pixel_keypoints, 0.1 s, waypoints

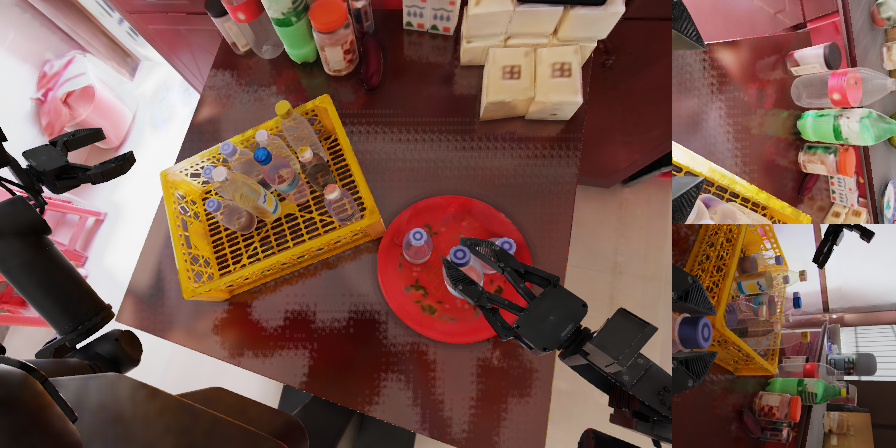R 180 46 480, -62 -56 55, 70 -71 5, 33. L -439 -171 676, 59 -52 62, 80 52 -32, 103. Camera 731, -22 -25 -94

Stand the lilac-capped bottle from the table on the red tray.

R705697587638598542648587536
